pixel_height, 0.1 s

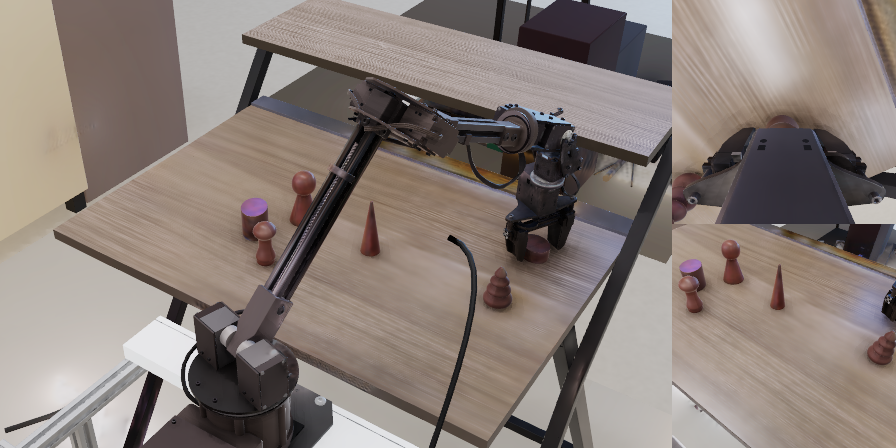R 252 663 878, 0 100 1, 90 -1 44, 49. Camera 680, 0 59 81, 100 0 0

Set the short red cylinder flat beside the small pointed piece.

R536246014501500502501
